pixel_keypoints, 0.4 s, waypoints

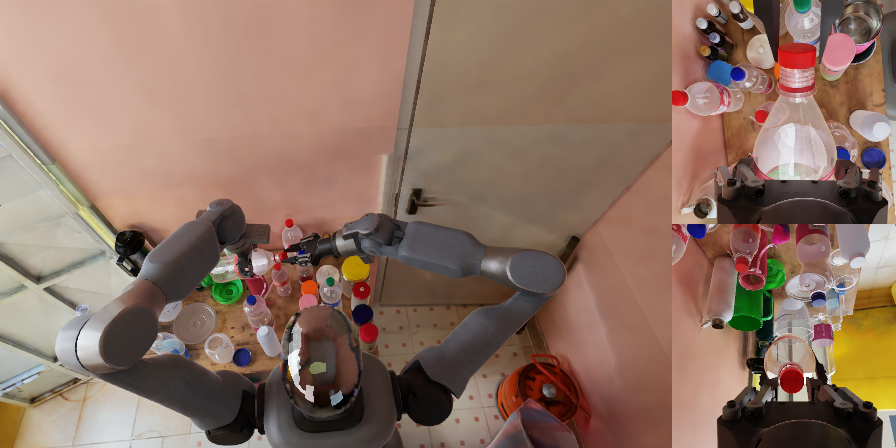R -143 90 1099, -85 22 48, -11 82 -56, 29. L -243 119 1162, 4 42 91, -2 91 -42, 78. Camera 1407, -2 -56 -83

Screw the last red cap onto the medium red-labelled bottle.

R482537503448542499446556507 L409538500417579503421541497
